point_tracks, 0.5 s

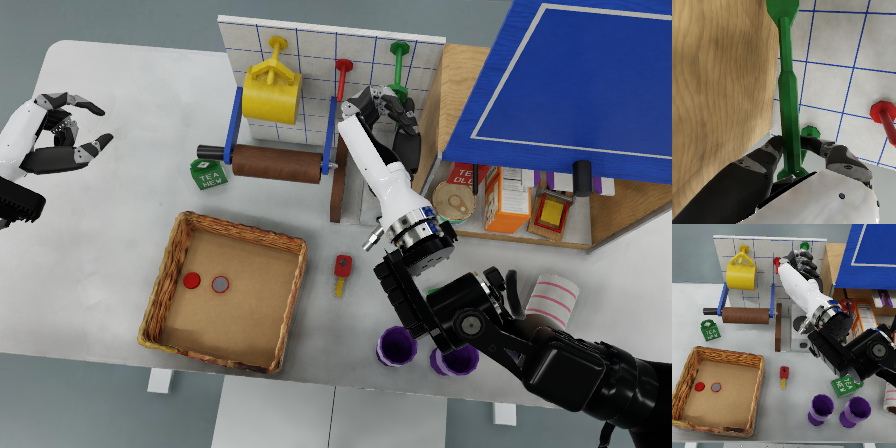R 83 -146 591, 44 -81 38, -90 -38 24, 7, tips -3 153 190, -4 164 211, -19 118 166, -41 124 160, -62 131 156. L -301 -128 660, 83 -29 48, -30 -95 -6, 24, tips 13 121 201, 14 165 216, 27 115 170, 49 119 164, 70 124 158. Camera 757, 1 -32 -95
0: (364.3, 178.5, 0.545)
1: (418.8, 102.1, 0.588)
2: (396.8, 94.5, 0.595)
3: (-0.003, 0.153, 0.190)
4: (-0.004, 0.164, 0.211)
5: (-0.019, 0.118, 0.166)
6: (-0.041, 0.124, 0.160)
7: (-0.062, 0.131, 0.156)
10: (-1.9, 145.0, 0.602)
11: (98.6, 108.6, 0.659)
12: (109.8, 141.7, 0.661)
13: (0.013, 0.121, 0.201)
14: (0.014, 0.165, 0.216)
15: (0.027, 0.115, 0.170)
16: (0.049, 0.119, 0.164)
17: (0.070, 0.124, 0.158)

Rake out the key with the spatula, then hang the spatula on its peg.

0: (361.2, 173.9, 0.538)
1: (413.4, 100.0, 0.587)
2: (397.4, 94.8, 0.593)
3: (-0.003, 0.152, 0.190)
10: (-2.1, 145.0, 0.602)
11: (97.9, 106.9, 0.658)
12: (110.2, 143.4, 0.661)
